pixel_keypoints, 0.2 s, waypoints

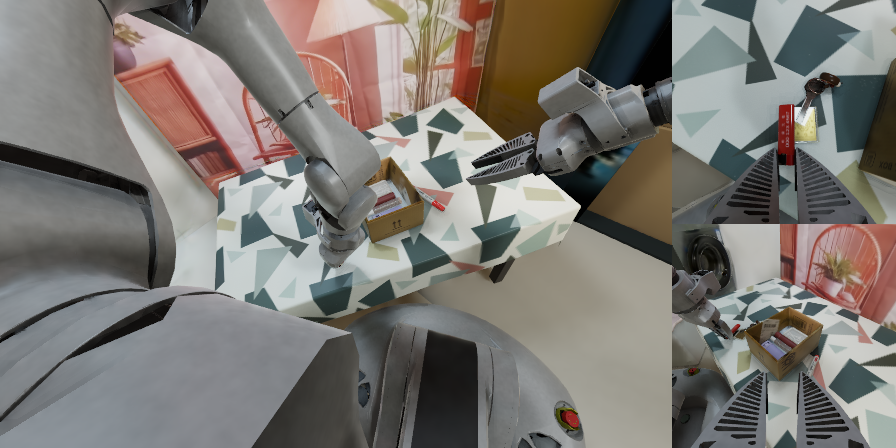R 291 -109 556, -52 19 83, 45 -77 46, 40. L 8 94 709, 0 41 91, 71 -64 29, 21. Base. Head 25 54. Camera 643, -22 -59 -78

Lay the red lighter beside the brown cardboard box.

R709383500638437496644405502 L503526487507545487497557489 B500500500 E500498
